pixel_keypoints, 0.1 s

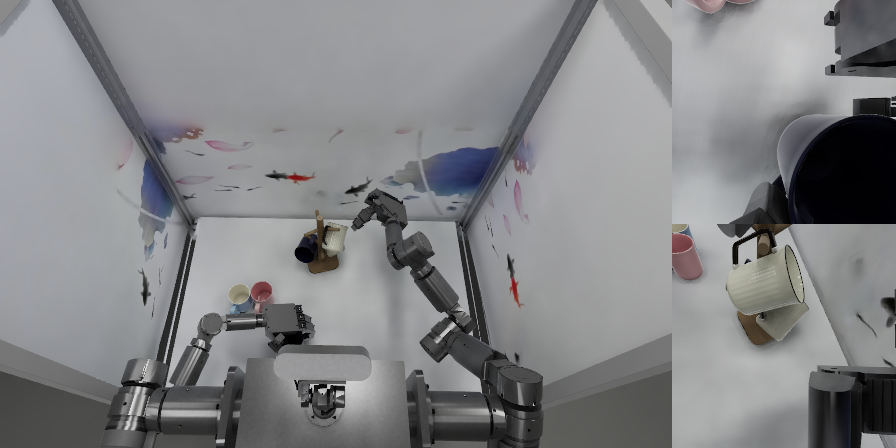R 107 -18 1335, -64 41 65, -52 39 -76, 124, tips -62 -27 152, -103 -169 146, -78 -190 142, -6 -90 64. L -161 395 1334, -20 76 62, 73 -31 62, 71, tips -57 73 135, -77 162 130, -44 166 129, -11 105 32. Camera 1418, 1 -54 -84

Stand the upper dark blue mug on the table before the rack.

R556469500t500500500i500500500m500500500 L458639501463663498445679505i500500500m500500500r500500500
